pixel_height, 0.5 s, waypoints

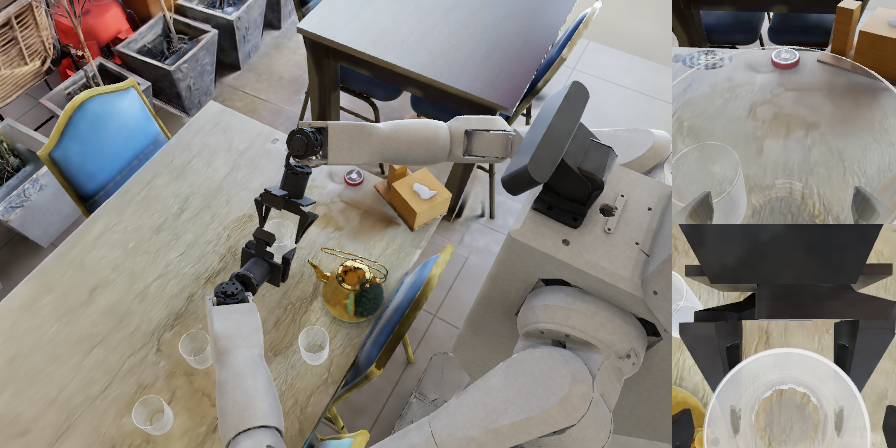R -132 994 647, -30 75 -60, -89 1 45, 88. L -135 1051 640, 43 35 83, 89 1 -46, 64. Camera 1236, 0 83 56, 100 1 0

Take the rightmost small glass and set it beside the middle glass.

R298202272501526499501 L276275156499499500476
